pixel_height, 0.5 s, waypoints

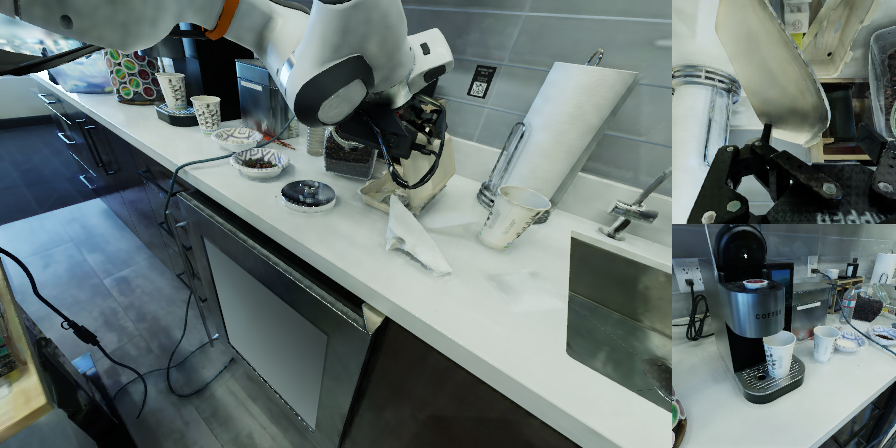R 182 158 572, 52 60 61, -77 0 64, 88. Camera 326, 6 58 81, 100 -10 0

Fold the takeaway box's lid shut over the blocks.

R379145135490463506501
